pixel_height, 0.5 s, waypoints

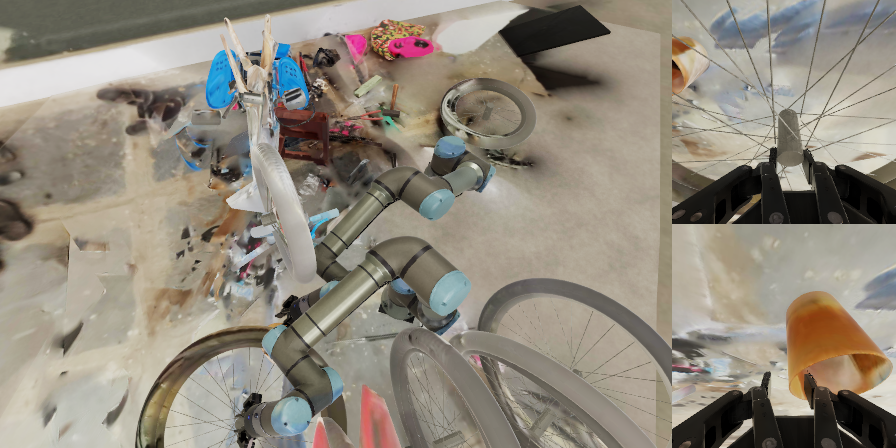R -194 1470 496, -64 77 -4, 0 -5 -100, 42. L -254 1279 154, -54 84 4, -7 0 -100, 33. Camera 1590, 0 86 52, 100 0 0

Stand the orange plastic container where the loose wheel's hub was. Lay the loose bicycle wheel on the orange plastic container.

R298298152500500500499 L251414294500500500467
